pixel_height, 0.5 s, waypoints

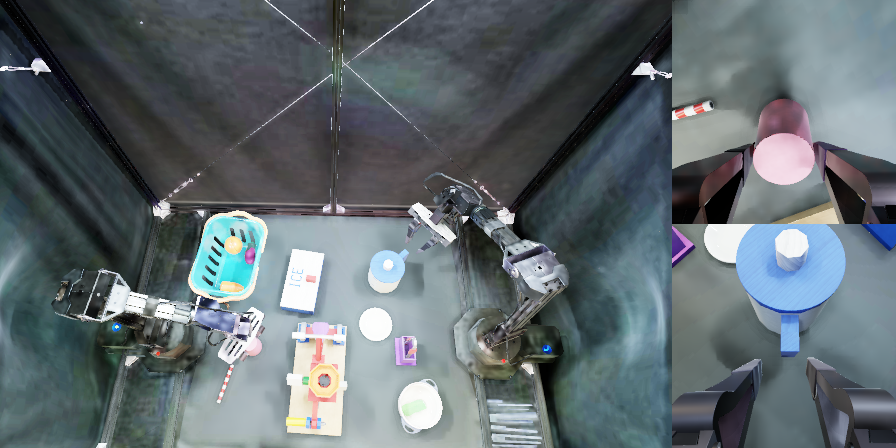R 258 1122 488, -41 84 -35, -67 -1 75, 35. L -219 1190 209, 2 100 -1, 51 0 86, 46. Camera 1247, 2 90 44, 100 -2 0

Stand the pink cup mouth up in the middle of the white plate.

R407250152514486508501 L247341105499501495455
